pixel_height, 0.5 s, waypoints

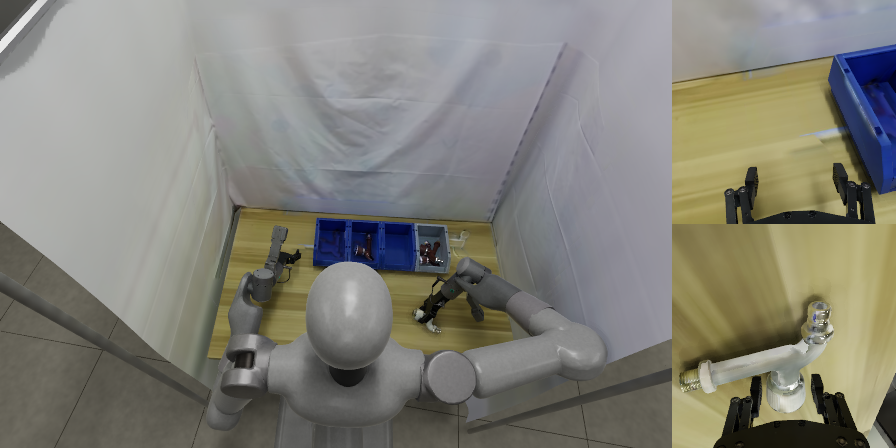R 332 1248 454, -40 89 -19, -28 -32 -91, 47. L -142 1192 659, 17 58 79, 98 0 -21, 70. Camera 1282, 2 84 55, 100 -3 0

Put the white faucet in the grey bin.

R422315025500500500478
